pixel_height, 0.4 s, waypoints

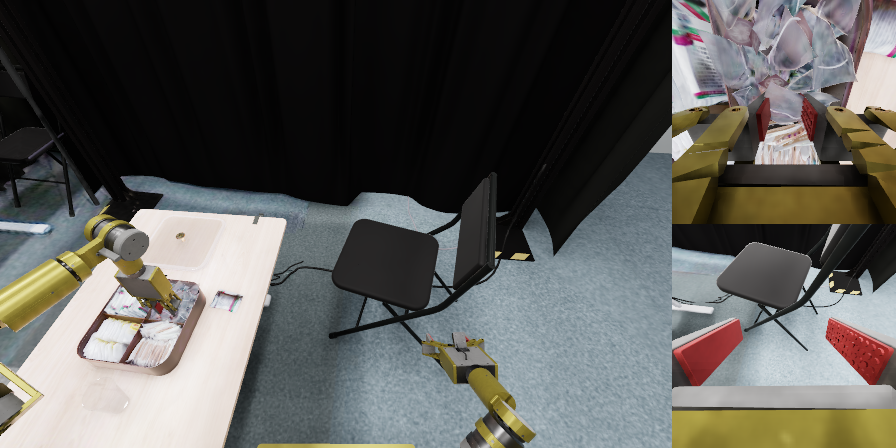R 290 832 369, 2 70 71, 100 -4 2, 83. L -474 826 440, 0 100 1, 99 1 -11, 30. Base. Camera 890, 0 73 69, 100 0 0

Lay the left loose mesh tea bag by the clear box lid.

R445337059500500500500 L165300112510504498497 B500500501
